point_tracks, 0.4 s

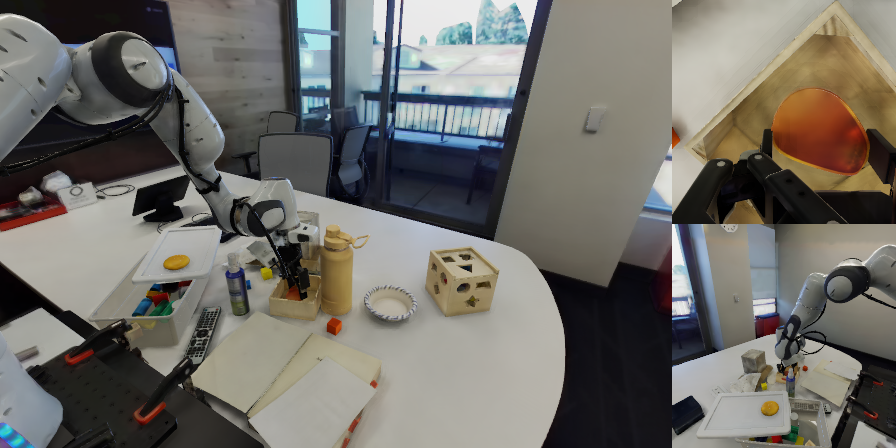R -113 202 965, 13 93 33, -55 -21 81, 70. Camera 643, -1 -90 -44
0: (290.6, 255.7, 0.925)
1: (304.8, 298.3, 0.929)
2: (291.0, 286.7, 1.001)

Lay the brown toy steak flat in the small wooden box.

0: (292.4, 257.9, 0.929)
1: (308.3, 301.0, 0.929)
2: (292.1, 287.1, 1.013)
